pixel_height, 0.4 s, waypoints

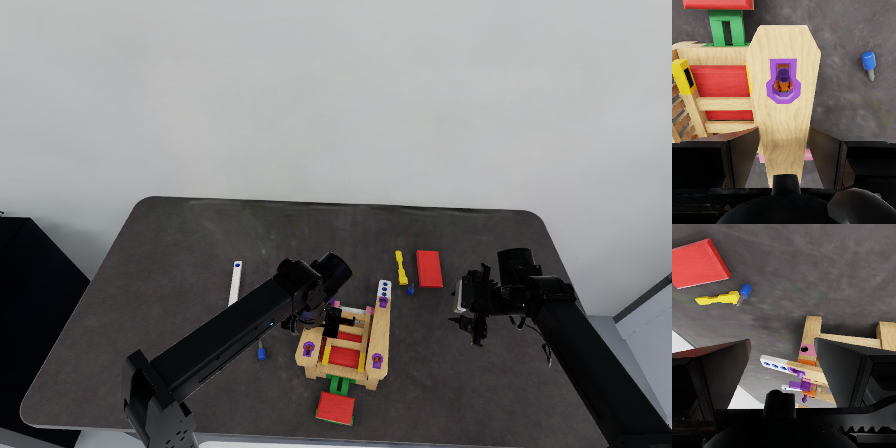R 278 714 378, -40 85 34, -31 23 -92, 55. L -36 725 332, 3 99 16, -98 0 19, 41. Camera 886, 1 75 66, 100 -2 0

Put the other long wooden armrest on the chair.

R455308172500500500501 L314330155501500501459
